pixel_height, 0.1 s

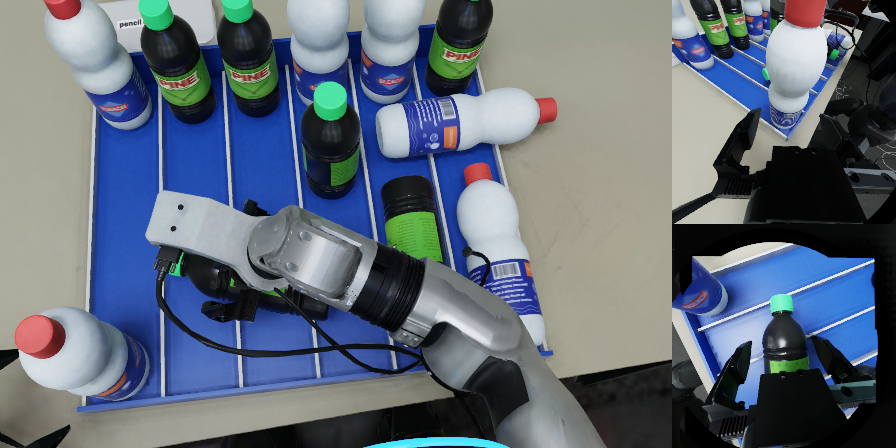R -125 610 182, -56 82 11, 20 0 98, 82. L -273 553 47, 72 40 57, 62 0 -78, 82. Camera 675, 0 93 36, 100 0 0

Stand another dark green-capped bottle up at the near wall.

R225271052499501493500 L034395122500500500501
